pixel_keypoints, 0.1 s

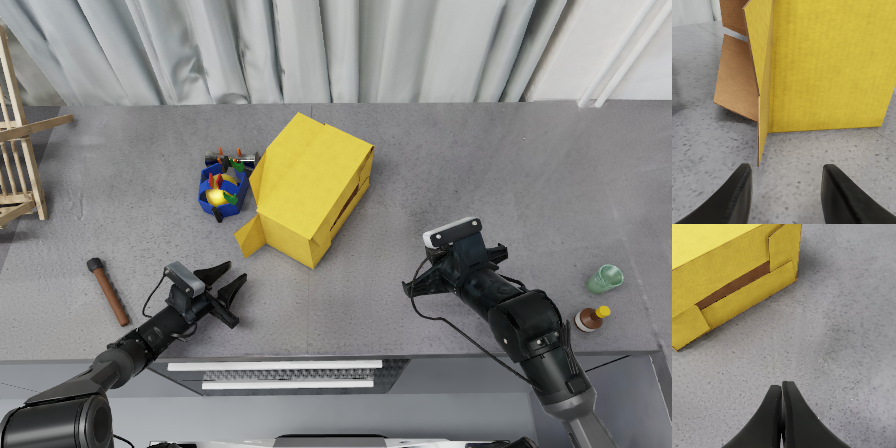R 153 44 716, -28 -30 91, 92 -34 18, 0. L -198 95 871, 61 -52 59, 78 54 -32, 35. Camera 864, 0 -47 -88

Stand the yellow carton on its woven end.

R638589501590544501601538501 L347625498408577490387550493
